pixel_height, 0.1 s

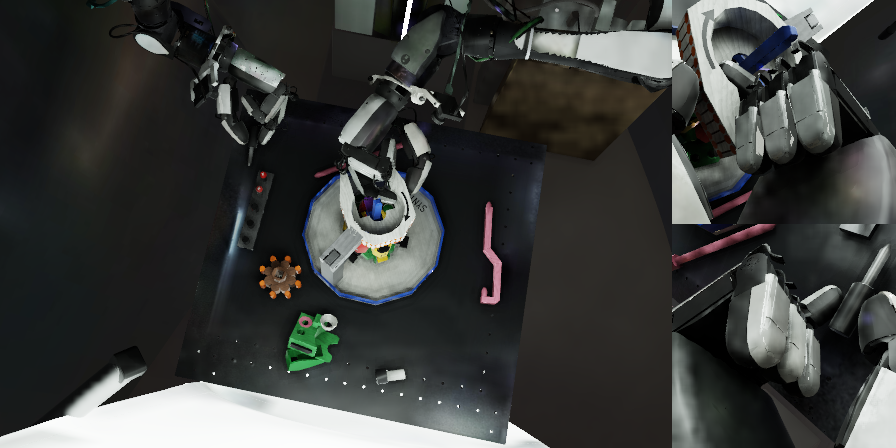R -137 1163 453, -3 77 -64, -100 0 4, 13, tips 20 90 71, 20 52 75, 16 74 8, 35 72 0, 52 73 -14. L 97 1029 316, 36 69 -63, -89 4 -46, 15, tips 33 -88 66, 30 -45 68, 20 -72 11, 36 -69 -3, 50 -67 -14. Camera 1182, 0 97 25, 100 0 0

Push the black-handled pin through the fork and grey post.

R251132047499500500487t500500500r500500500 L402192153500500500485t500500500i500501500
